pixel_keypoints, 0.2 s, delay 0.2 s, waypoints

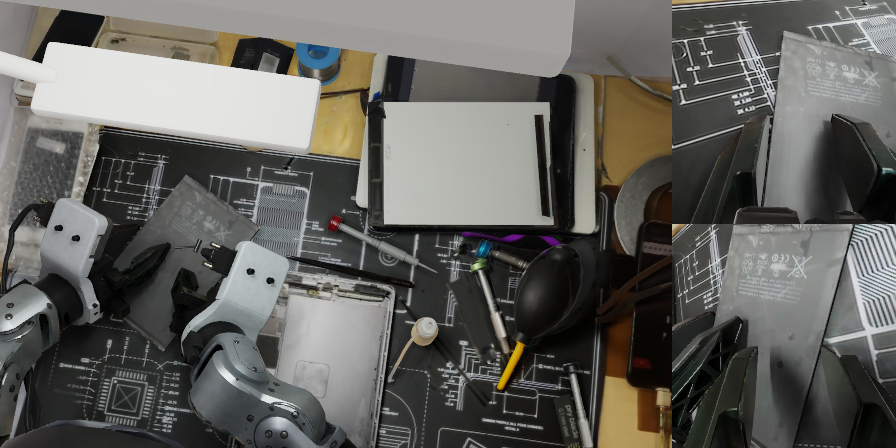R -130 59 809, -28 -43 86, 77 43 47, 34. L -188 18 829, 55 -45 71, 82 45 -34, 35. Camera 819, 0 -27 -96

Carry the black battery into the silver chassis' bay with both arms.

R410657515361552515406572511 L242594500357542503321510507
